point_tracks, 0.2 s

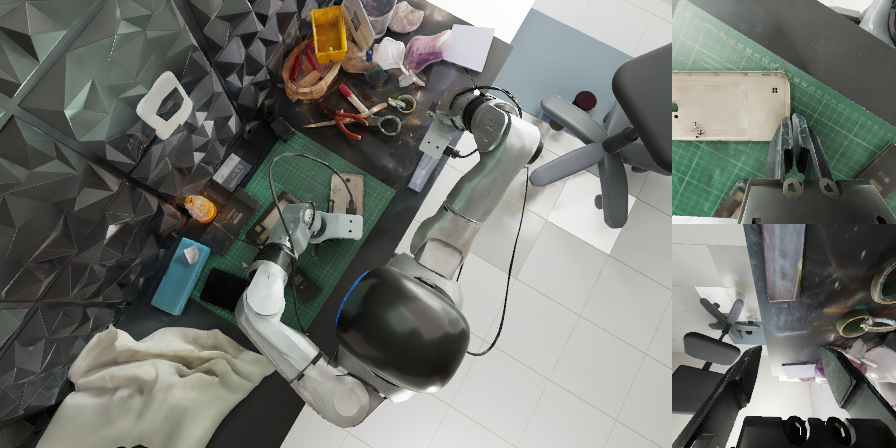R 247 -229 905, 19 -11 98, -85 -51 11, 59. L 4 25 919, 42 20 88, -6 98 -20, 1. Camera 921, 0 -19 -98
0: (453.5, 111.1, 0.787)
1: (464.4, 128.7, 0.900)
2: (432.5, 111.4, 0.909)
10: (312.3, 224.6, 0.813)
11: (337.4, 240.0, 0.917)
12: (338.0, 230.8, 0.921)

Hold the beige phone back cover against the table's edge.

0: (453.5, 111.2, 0.788)
1: (464.7, 128.9, 0.900)
2: (432.3, 111.3, 0.909)
10: (312.8, 225.1, 0.813)
11: (337.9, 240.6, 0.917)
12: (338.4, 231.8, 0.921)
